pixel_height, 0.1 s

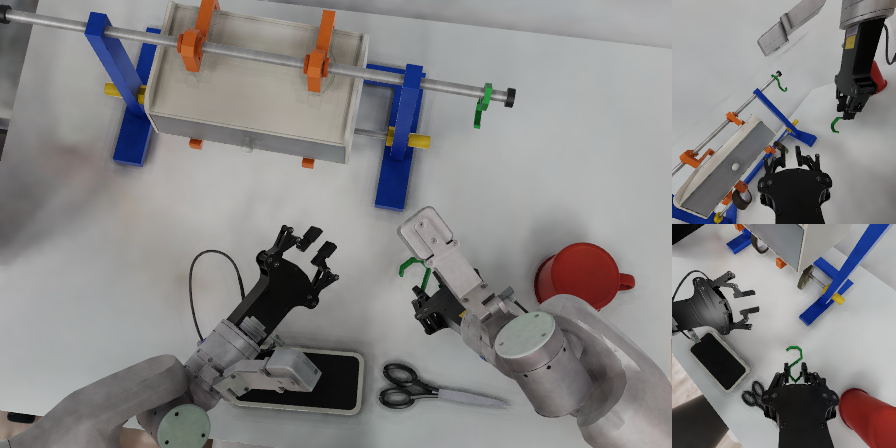R 115 1012 191, -30 84 45, 79 -4 61, 24. L -22 987 237, 63 4 78, 61 61 -51, 20. Camera 1100, 0 97 26, 100 0 0

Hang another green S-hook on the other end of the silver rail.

R399252118499501494476 L333246101518503523499
